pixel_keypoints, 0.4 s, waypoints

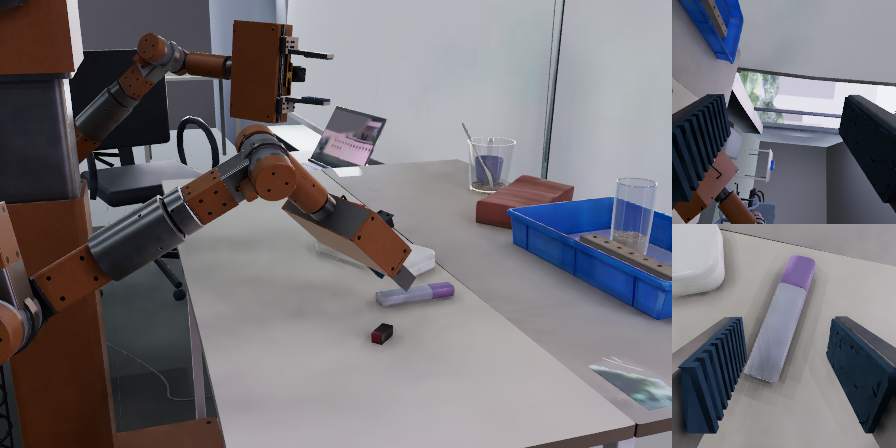R 77 67 936, 57 54 62, 58 26 -77, 43. L -22 -229 1075, 88 20 -43, 8 -96 -27, 61. Camera 401, 0 -95 -30

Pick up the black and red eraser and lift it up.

R526504431536562450576575470 L423275500488249500484323499
